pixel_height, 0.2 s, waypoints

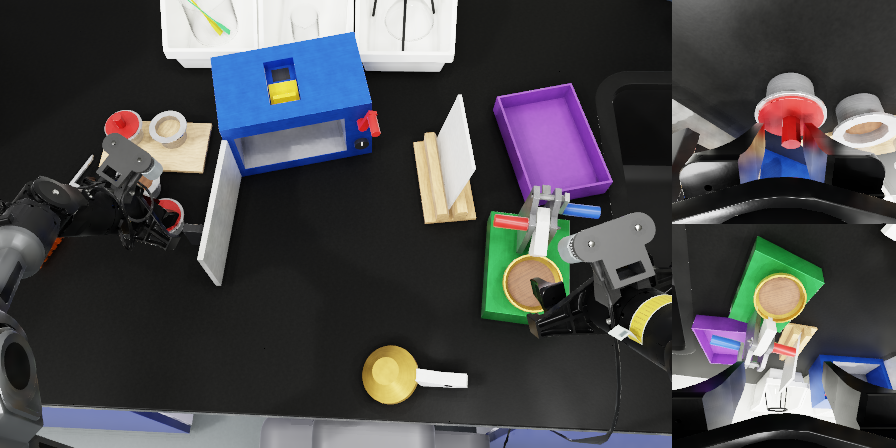R 223 652 223, -19 79 59, -95 0 -32, 70. L -298 790 382, 30 86 41, -81 1 58, 31. Camera 845, -5 91 41, 100 5 0

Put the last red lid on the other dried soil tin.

R572278193500500500501 L159212055501500501501
